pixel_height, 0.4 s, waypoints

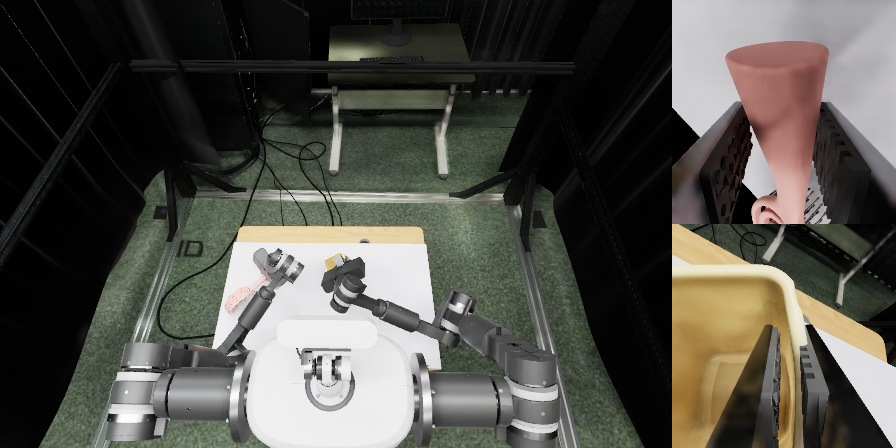R -1 1216 690, 7 56 83, 89 -41 21, 7. L -297 1305 684, -29 92 26, 62 39 -69, 27. Camera 1387, -2 82 57, 100 3 0

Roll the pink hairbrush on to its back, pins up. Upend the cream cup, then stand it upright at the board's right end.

R351252215527485443493 L268272100472467444473
